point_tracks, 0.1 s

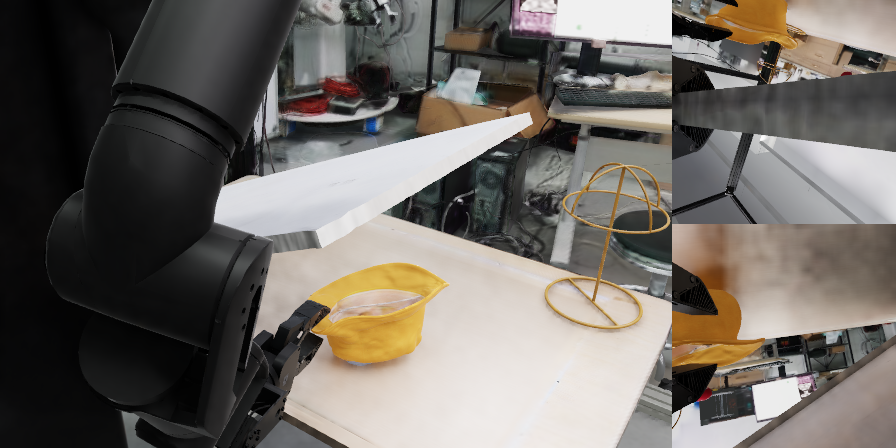R -27 138 902, 42 -28 86, 21 -89 -40, 46. L -272 44 880, 91 -35 22, -31 -93 -19, 19. Camera 589, 0 -89 -45
0: (274.4, 360.8, 0.798)
1: (312.2, 340.1, 0.915)
2: (321.6, 301.4, 0.889)
10: (52.7, 288.1, 0.854)
11: (134.7, 242.7, 0.876)
12: (145.2, 268.7, 0.884)

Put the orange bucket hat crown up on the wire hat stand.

0: (273.2, 359.8, 0.801)
1: (313.4, 325.7, 0.909)
2: (316.2, 314.0, 0.901)
10: (52.9, 288.0, 0.854)
11: (137.4, 249.0, 0.878)
12: (142.8, 262.3, 0.882)
